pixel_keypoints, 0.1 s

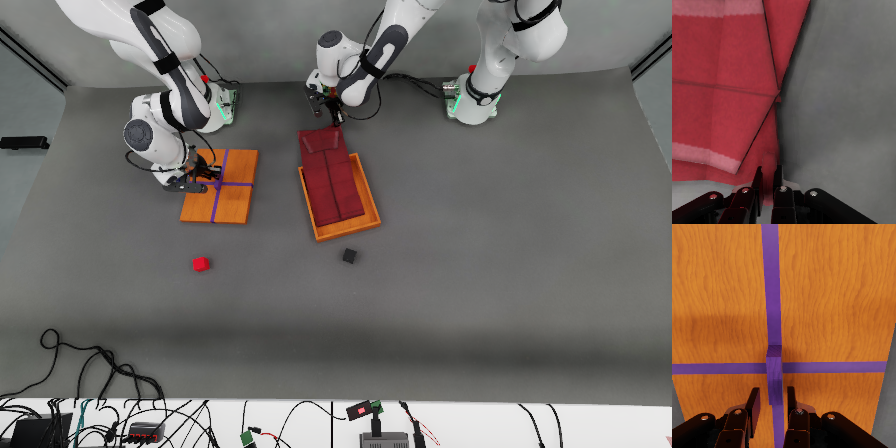R -432 -167 997, 6 11 99, -100 -5 6, 26. L 1 -398 1115, 5 32 95, -36 -88 32, 12. Camera 941, -4 -34 -94

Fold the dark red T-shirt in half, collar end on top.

R359413500385429500371429500 L496302431499335437502341439
